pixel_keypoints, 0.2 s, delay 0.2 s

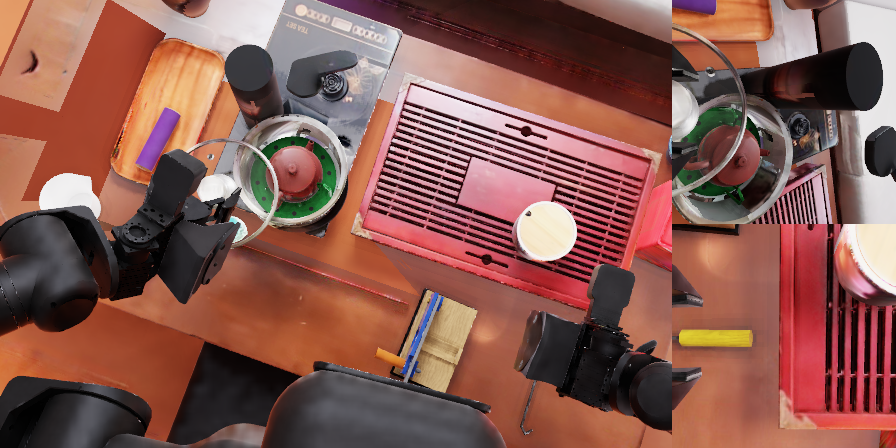R 332 186 1149, 4 6 100, 95 31 -6, 45. L -167 -52 1082, 37 -46 80, 84 53 -8, 48. Camera 1252, 0 -16 -99

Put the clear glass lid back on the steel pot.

R742699500701676500739695500 L385476499435425499420410496
